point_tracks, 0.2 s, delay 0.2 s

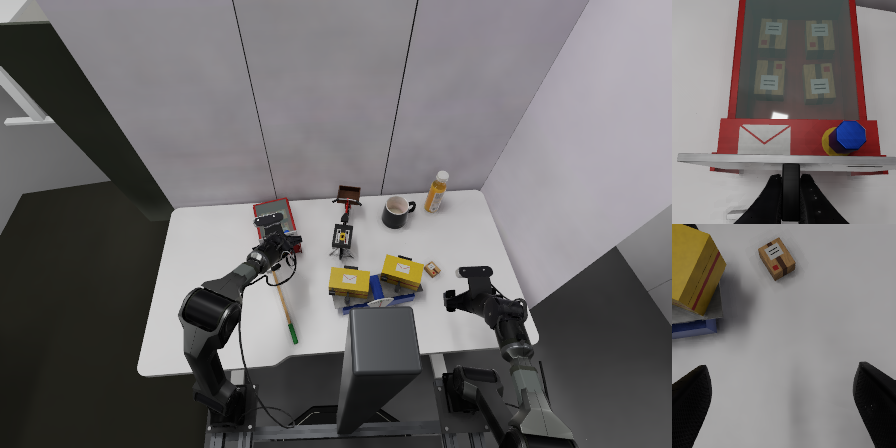R 343 195 942, -5 4 100, 100 -5 5, 82. L -182 60 1084, -16 1 99, 96 -24 16, 9. Camera 1072, 0 -55 -84
0: (483.0, 304.1, 0.822)
1: (443.8, 296.9, 0.940)
2: (480.6, 294.5, 0.945)
10: (277.4, 245.1, 0.966)
11: (282.3, 242.2, 1.086)
12: (273.2, 244.5, 1.082)

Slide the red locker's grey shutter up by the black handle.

0: (482.9, 304.0, 0.822)
1: (443.7, 296.9, 0.940)
2: (480.5, 294.5, 0.945)
10: (276.9, 244.7, 0.961)
11: (284.0, 240.7, 1.083)
12: (270.2, 244.2, 1.076)
